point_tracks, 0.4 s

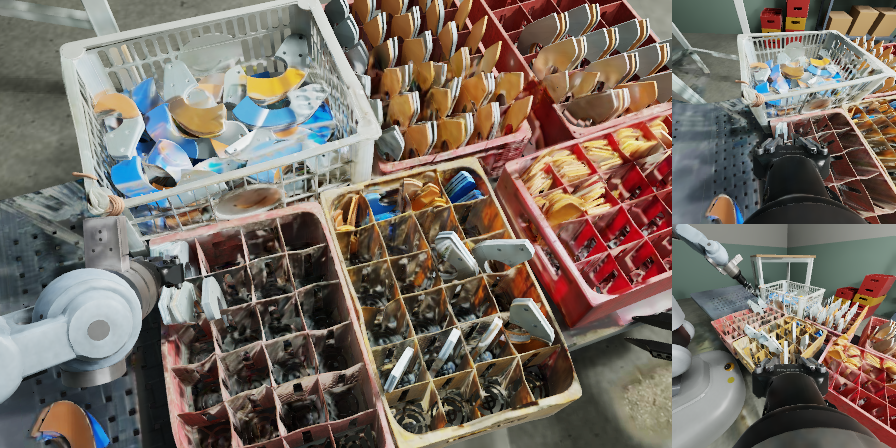R 380 134 752, -72 -9 69, 49 -77 41, 30. L -241 51 855, -3 -13 99, 100 -6 2, 18. Camera 987, 0 -47 -88
0: (751.8, 352.9, 0.669)
1: (632.0, 347.2, 0.742)
2: (643.2, 313.8, 0.762)
10: (142.9, 277.9, 0.736)
11: (181.1, 258.7, 0.856)
12: (154.3, 260.4, 0.855)

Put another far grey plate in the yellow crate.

0: (751.8, 353.2, 0.669)
1: (631.9, 347.6, 0.742)
2: (643.2, 313.8, 0.763)
10: (144.4, 275.2, 0.764)
11: (182.0, 257.4, 0.883)
12: (157.2, 258.7, 0.883)
